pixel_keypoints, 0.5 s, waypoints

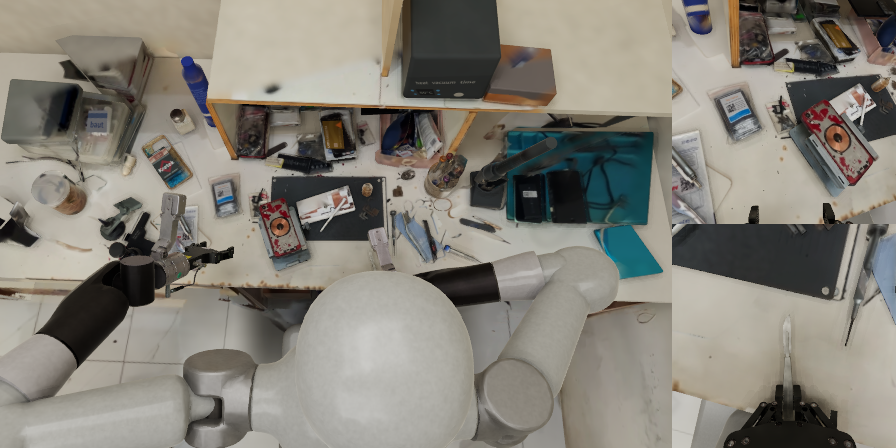R 114 148 1168, -9 -4 100, 97 -22 8, 10. L -290 60 1051, 32 -20 93, 94 15 -30, 69. Camera 1168, 0 -31 -95

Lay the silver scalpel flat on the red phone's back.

R540579473525567474532564475 L349557500396540501366532499
